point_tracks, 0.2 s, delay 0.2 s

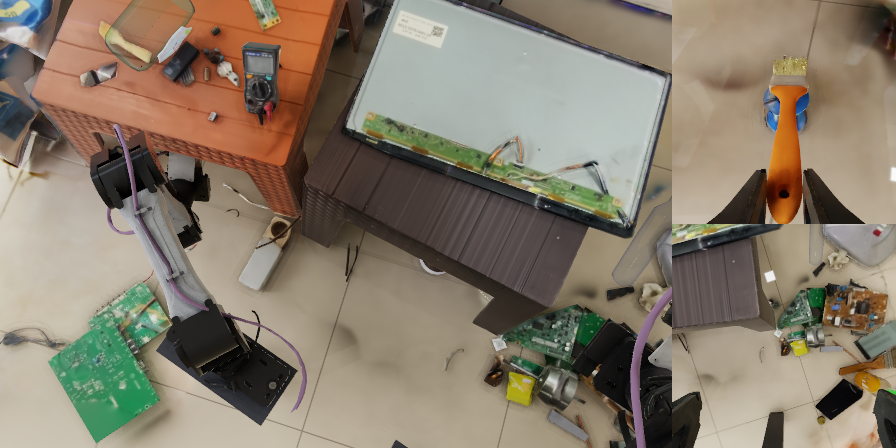R 348 160 728, 25 -14 96, 82 55 -13, 90. L -305 -132 1345, 8 -67 74, 100 9 -2, 18. Camera 1021, 0 -25 -97
0: (662.3, 404.4, 0.613)
1: (594.8, 334.7, 0.735)
2: (678.8, 389.6, 0.721)
10: (178.9, 198.1, 1.256)
11: (202.4, 162.9, 1.344)
12: (184.7, 161.4, 1.345)

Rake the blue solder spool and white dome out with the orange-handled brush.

0: (662.3, 404.5, 0.613)
1: (594.8, 334.7, 0.735)
2: (678.8, 389.6, 0.721)
10: (168.5, 216.1, 1.232)
11: (192.4, 185.9, 1.331)
12: (181.0, 184.5, 1.332)
